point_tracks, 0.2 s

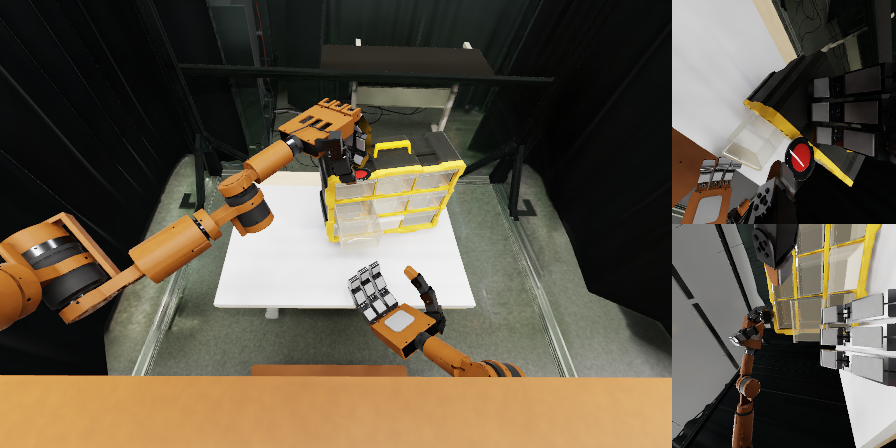R 154 131 768, -17 -94 -29, 96 -10 -25, 75, tips -133 -43 139, -178 -130 131, -155 -159 127, -129 -184 116. L 34 -132 739, 14 78 62, -6 -61 79, 50, tips -133 55 132, -153 124 127, -119 141 122, -92 164 112. Camera 857, 2 -59 -80
0: (399.2, 312.4, 0.802)
1: (376.3, 274.6, 0.780)
2: (412.7, 272.5, 0.756)
3: (-0.133, -0.043, 0.139)
4: (-0.178, -0.130, 0.131)
5: (-0.155, -0.159, 0.127)
6: (-0.129, -0.184, 0.116)
10: (343.7, 125.6, 0.665)
11: (348.3, 165.8, 0.766)
12: (350.9, 178.9, 0.711)
13: (-0.133, 0.055, 0.132)
14: (-0.153, 0.124, 0.127)
15: (-0.119, 0.141, 0.122)
16: (-0.092, 0.164, 0.112)

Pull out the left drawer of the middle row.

0: (398.9, 313.2, 0.803)
1: (376.2, 275.4, 0.780)
2: (412.2, 273.4, 0.757)
5: (-0.155, -0.159, 0.126)
10: (345.1, 122.7, 0.654)
11: (349.1, 164.3, 0.755)
12: (351.7, 177.0, 0.700)
13: (-0.133, 0.056, 0.132)
16: (-0.093, 0.164, 0.112)
